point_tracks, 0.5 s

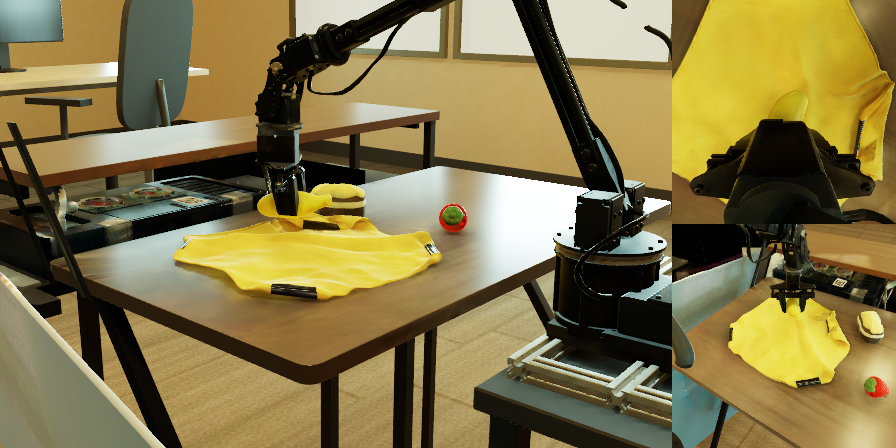R -56 -25 991, 0 97 26, 18 -25 95, 30. Camera 297, 0 -97 -26
0: (288.1, 103.8, 0.960)
1: (284.4, 208.5, 0.967)
2: (294.0, 198.9, 1.015)

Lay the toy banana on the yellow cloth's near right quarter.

0: (368.4, 119.2, 0.959)
1: (365.5, 220.5, 0.982)
2: (367.9, 216.3, 1.001)
